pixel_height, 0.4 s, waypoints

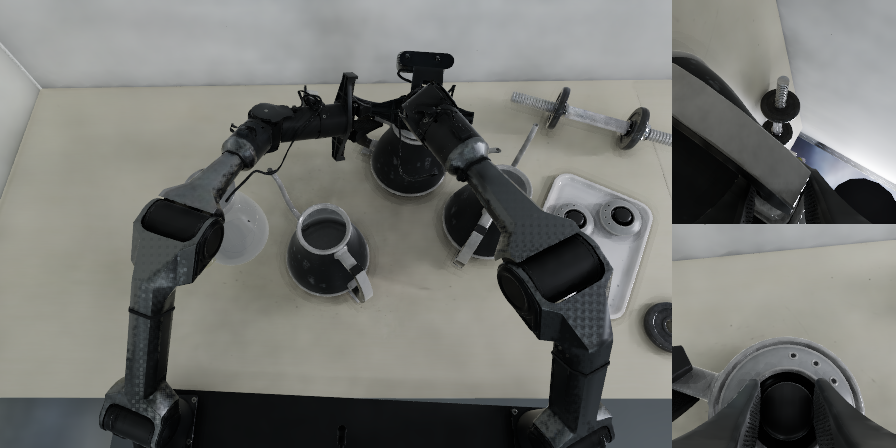R 126 678 505, 9 81 58, 99 -1 -14, 29. L 52 714 532, 87 35 36, 15 -87 47, 27. Camera 869, -3 92 40, 100 3 0

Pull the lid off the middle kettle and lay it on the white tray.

R422096239507497501471 L376115155499498501473
